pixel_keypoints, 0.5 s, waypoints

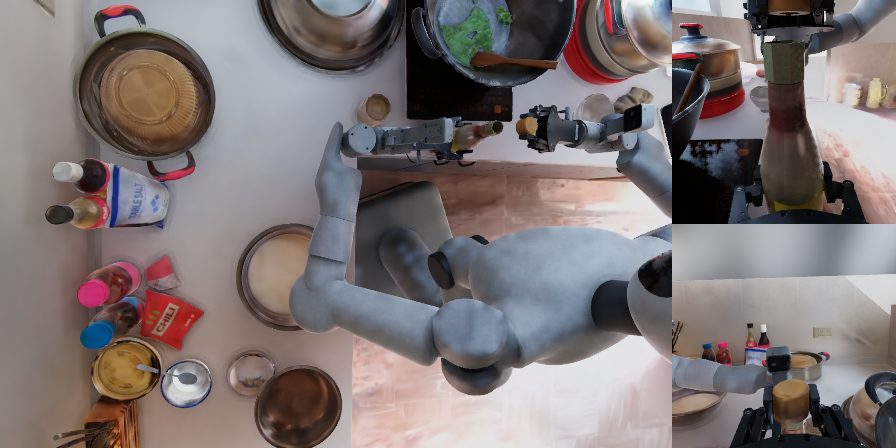R 367 -184 708, -90 2 -44, 1 -100 -6, 31. L 288 -192 838, 97 -8 25, 7 100 7, 52. Camera 898, 20 6 -98

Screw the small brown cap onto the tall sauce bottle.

R724363498683363497684347499 L579374499627382497626362501
